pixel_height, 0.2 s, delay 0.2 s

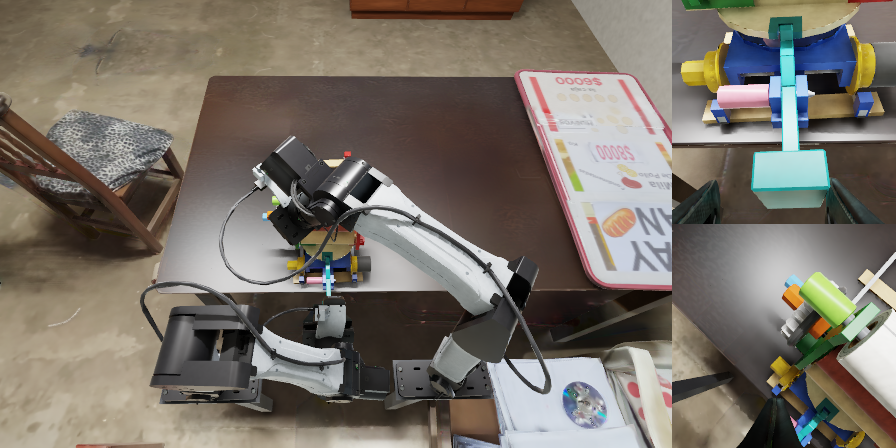R -79 565 347, -39 85 36, 68 0 73, 0. L -11 768 230, -8 47 88, 100 7 6, 52. Camera 843, 1 86 51, 100 -2 0

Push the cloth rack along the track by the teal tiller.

R289219278 L330305075502501493501
